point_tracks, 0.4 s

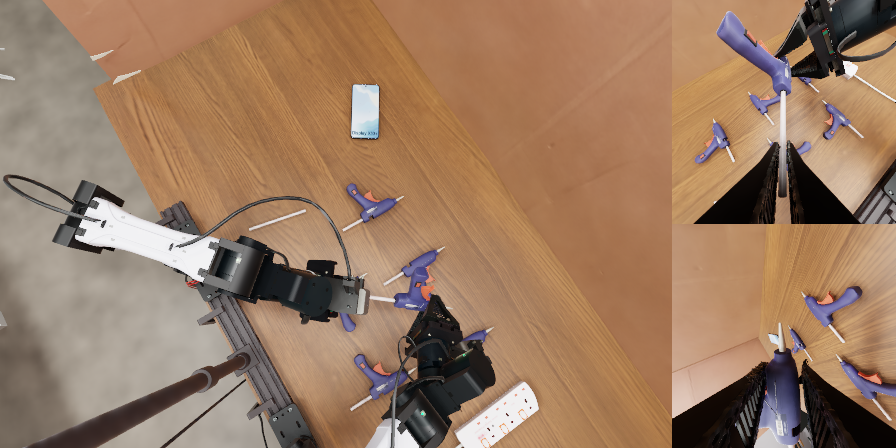R 185 160 781, 12 -65 75, -33 68 65, 31. L 28 131 743, 71 23 67, -13 97 -19, 6. Camera 999, 1 -21 -98
0: (434.6, 362.5, 0.691)
1: (437.3, 299.0, 0.764)
2: (424.7, 313.3, 0.797)
10: (301.6, 286.6, 0.662)
11: (350.2, 301.6, 0.740)
12: (351.9, 287.5, 0.745)

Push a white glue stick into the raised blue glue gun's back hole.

0: (434.0, 362.5, 0.693)
1: (432.7, 303.6, 0.776)
2: (427.7, 309.2, 0.789)
10: (311.9, 288.2, 0.668)
11: (358.7, 301.4, 0.747)
12: (360.2, 289.2, 0.751)
